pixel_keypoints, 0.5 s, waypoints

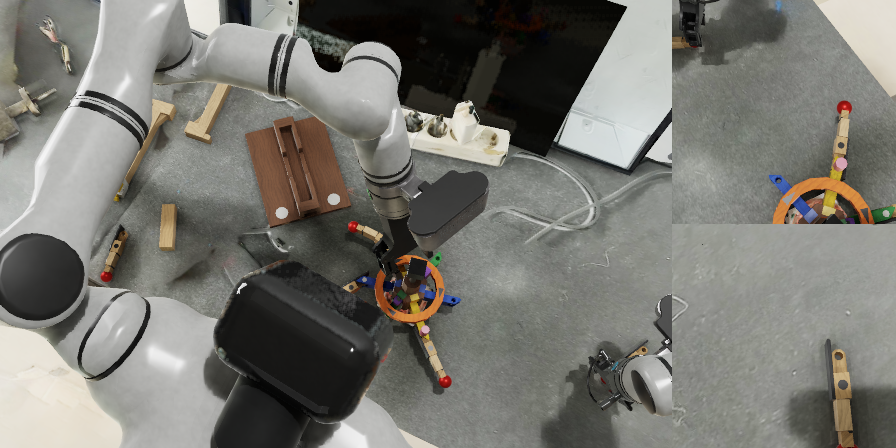R 415 238 948, 20 23 95, 54 79 -31, 32. L 103 48 852, 22 54 81, -82 55 -14, 47. Camera 1013, 0 -38 -93

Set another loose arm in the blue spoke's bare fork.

R815697531783678528809723526 L561477501553571501594526501
